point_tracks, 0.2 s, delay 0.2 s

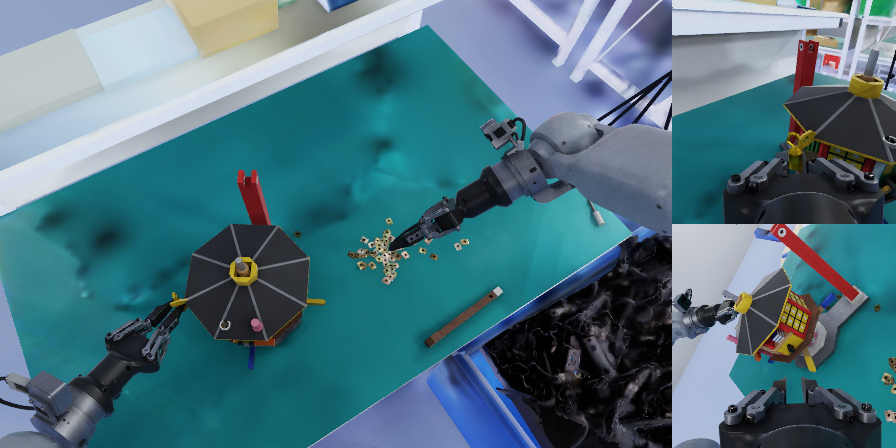R 97 34 773, -81 50 31, 21 -24 95, 17. L -258 131 772, 42 -58 70, 90 32 -29, 15. Camera 906, 0 -45 -89
0: (460.7, 207.4, 0.736)
1: (394.4, 248.2, 0.755)
2: (396.4, 241.7, 0.791)
10: (124.1, 361.4, 0.689)
11: (187.0, 308.1, 0.767)
12: (169.6, 300.2, 0.777)

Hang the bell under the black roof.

0: (460.9, 207.6, 0.736)
1: (394.5, 248.3, 0.755)
2: (396.5, 241.8, 0.791)
10: (126.4, 362.3, 0.688)
11: (185.1, 306.9, 0.769)
12: (175.2, 302.4, 0.775)
